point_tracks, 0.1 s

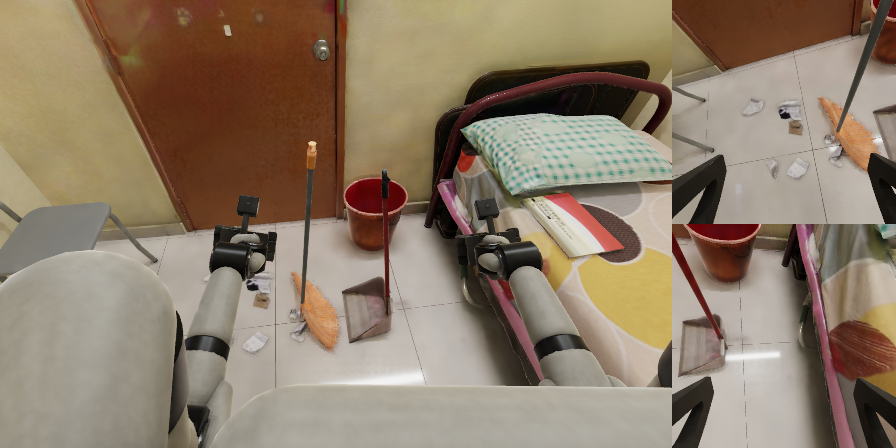R 354 47 810, 15 -7 99, 97 -15 -16, 89. L -213 37 812, -12 -11 99, 98 14 14, 89. Base. Camera 1411, 0 -69 -73
0: (496.8, 250.5, 0.692)
1: (457.7, 246.5, 0.819)
2: (504.5, 240.1, 0.801)
10: (241.1, 248.2, 0.694)
11: (271.3, 242.0, 0.820)
12: (225.8, 236.2, 0.804)
base: (0.000, 0.000, 0.000)

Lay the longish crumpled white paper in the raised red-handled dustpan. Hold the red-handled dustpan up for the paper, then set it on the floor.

0: (496.8, 250.5, 0.692)
1: (457.7, 246.5, 0.819)
2: (504.5, 240.0, 0.801)
10: (241.1, 248.1, 0.694)
11: (271.3, 241.9, 0.820)
12: (225.8, 236.0, 0.804)
base: (0.009, 0.003, -0.007)
